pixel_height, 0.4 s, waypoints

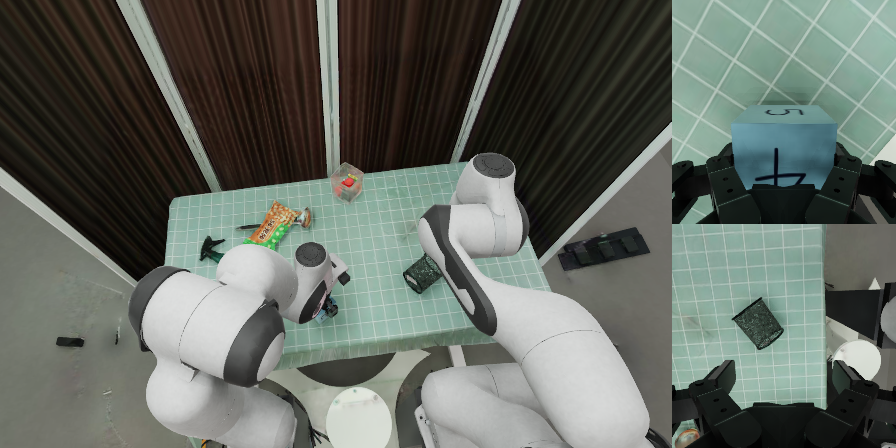R 254 893 433, -1 100 -2, 5 -1 -100, 85. L -71 1152 394, 1 100 -1, 66 -1 -75, 66. Camera 1212, -2 87 50, 100 2 0

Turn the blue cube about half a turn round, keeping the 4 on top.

L321304060500392501460
